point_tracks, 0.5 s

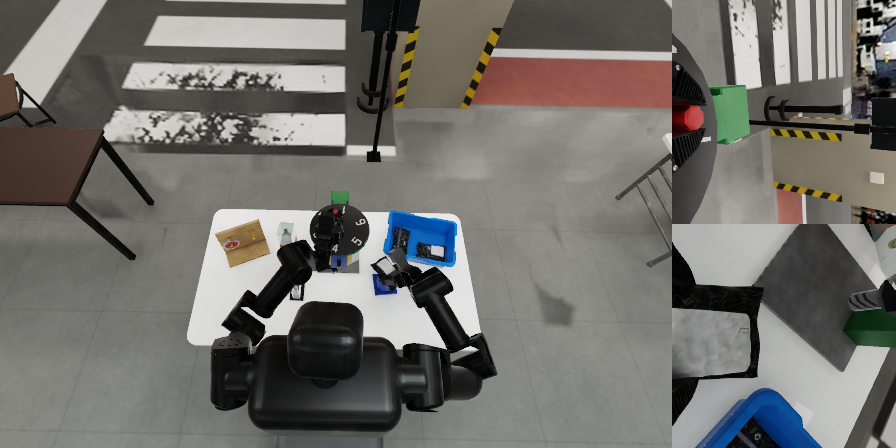R 213 200 1452, -35 1 94, 81 -50 31, 66. L -2 -40 1328, 20 -62 76, 98 18 -11, 18. Camera 1473, 1 -51 -86
0: (403.0, 276.2, 1.340)
1: (379.6, 278.3, 1.439)
2: (395.5, 266.9, 1.466)
10: (328.6, 233.8, 1.236)
11: (340.4, 214.4, 1.326)
12: (330.5, 212.6, 1.330)

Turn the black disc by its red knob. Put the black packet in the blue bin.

0: (403.0, 276.2, 1.340)
1: (380.6, 277.6, 1.441)
2: (394.6, 267.7, 1.464)
10: (327.3, 234.7, 1.234)
11: (337.8, 214.9, 1.324)
12: (329.1, 213.5, 1.328)
